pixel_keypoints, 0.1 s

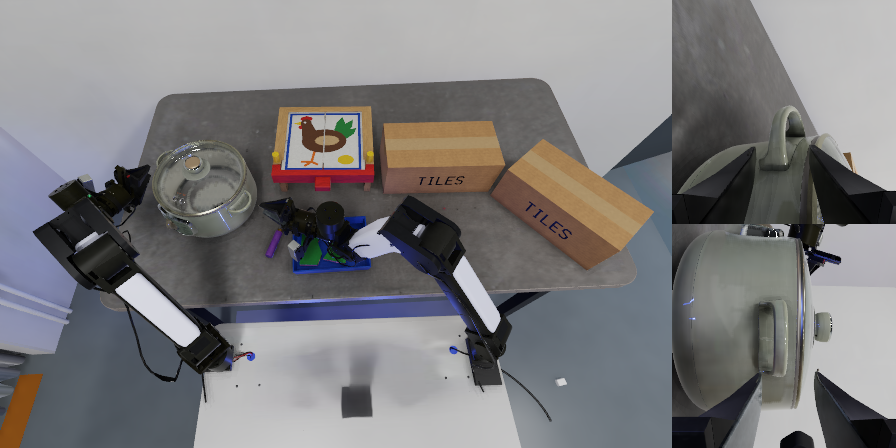R -174 -38 865, -94 -30 18, -2 -46 -89, 31. L -496 -133 913, 35 -67 65, 37 -54 -76, 33. Camera 862, -2 -47 -88

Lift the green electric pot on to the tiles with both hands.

R475500502432485498428472506 L277467501313416504314433497
